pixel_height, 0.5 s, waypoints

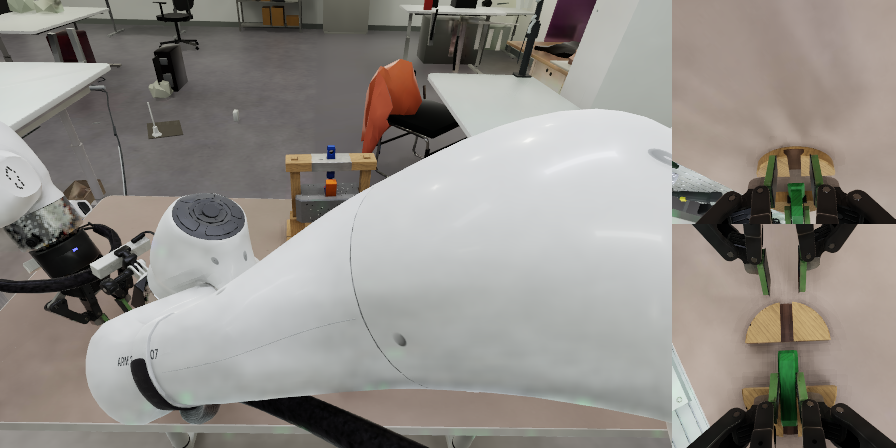R -263 515 357, -43 88 19, 45 2 90, 14. L -362 524 406, 36 92 -18, 45 0 89, 33. Camera 563, 2 61 79, 100 -3 0

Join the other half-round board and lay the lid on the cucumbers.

R164343038500500500486 L122323026500500500501
